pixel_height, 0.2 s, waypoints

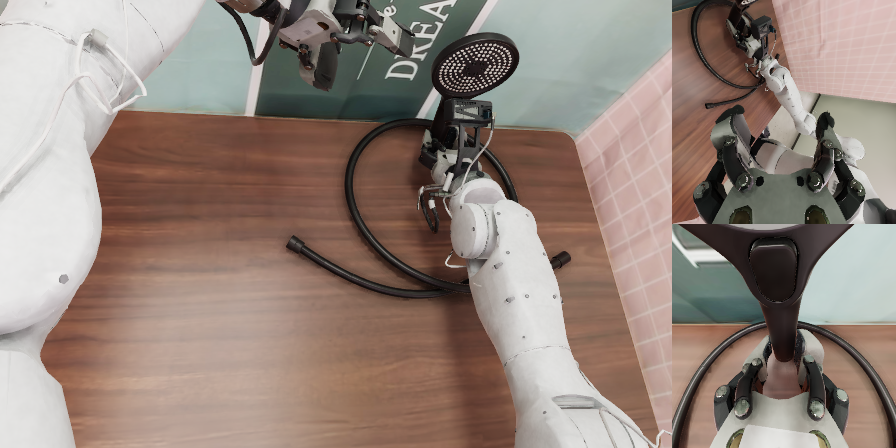R 382 812 554, -10 43 90, 99 1 11, 32. L 162 491 420, 83 55 0, 54 -81 -22, 90. Camera 871, 23 89 41, 97 -25 0

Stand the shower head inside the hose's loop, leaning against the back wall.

R437136060500500500468 L370059380500500500501
